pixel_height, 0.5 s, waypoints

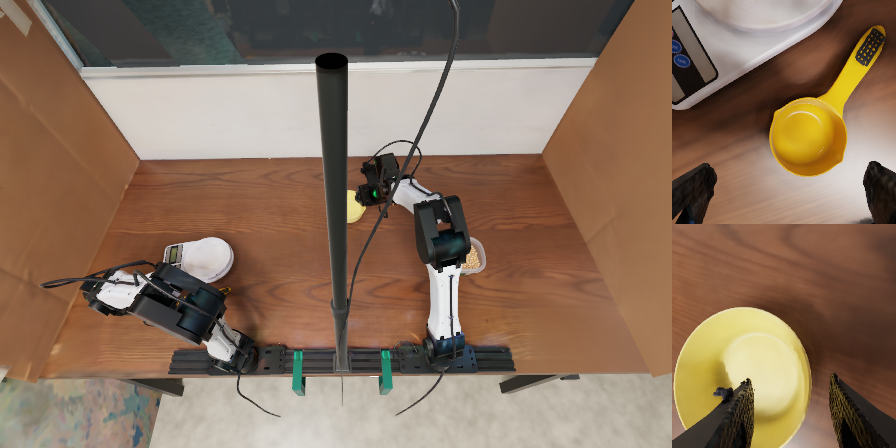R 82 886 701, -38 80 46, 91 25 33, 44. L -458 878 329, 11 94 33, 93 2 -37, 91. Camera 959, -1 83 56, 100 1 0

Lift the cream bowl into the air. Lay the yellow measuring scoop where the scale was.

R364197073500500500499 L178308067499501495501
